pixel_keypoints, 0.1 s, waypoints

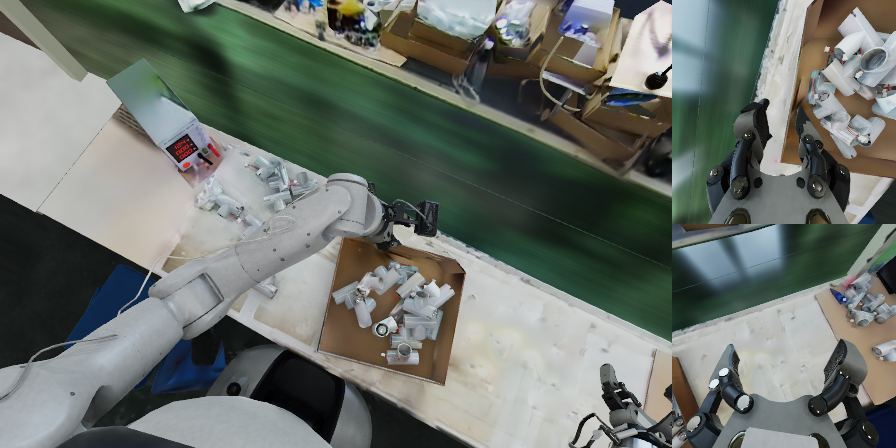R 561 313 647, 60 -34 73, 68 70 -23, 121. L 142 22 803, 53 21 82, -12 98 -17, 33. Camera 916, 0 -30 -95

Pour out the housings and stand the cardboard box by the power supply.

R800826499766704499831795499 L544501508564532508566503507
